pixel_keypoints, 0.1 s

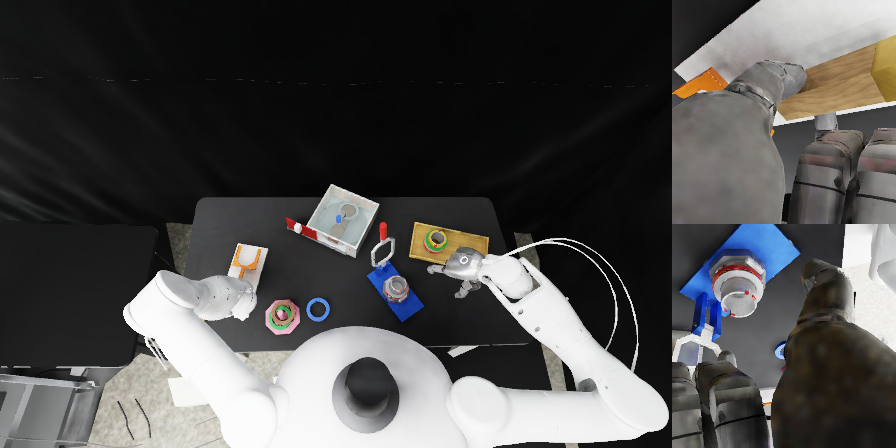R 329 168 1095, 1 44 90, 66 67 -33, 84, tips -53 -54 197, -49 -151 196, -18 -80 94, 2 -80 88, 23 -81 82. L -343 221 1284, 20 28 94, -97 -6 23, 18, tips -37 87 192, -38 114 194, -17 77 97, 3 78 91, 24 78 85. Camera 1295, -1 -45 -90

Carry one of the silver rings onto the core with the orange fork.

R623565500597565501626607499t500499500i500500500 L385590505398597504405597506t500499500i500500500
